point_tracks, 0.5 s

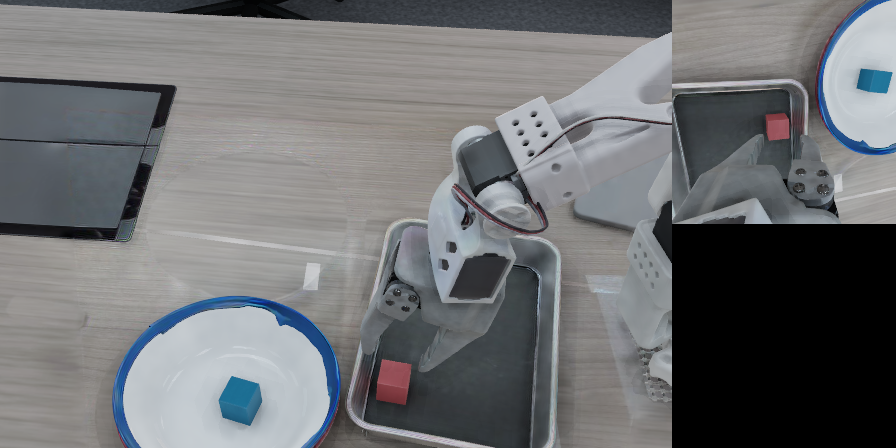R 40 82 545, -21 71 67, -95 -30 2, 28. Camera 490, 0 -71 -71
0: (451.6, 217.2, 0.464)
1: (432.1, 360.6, 0.544)
2: (361.3, 338.4, 0.545)

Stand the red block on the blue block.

0: (452.2, 220.5, 0.464)
1: (433.6, 363.1, 0.544)
2: (363.3, 341.7, 0.545)
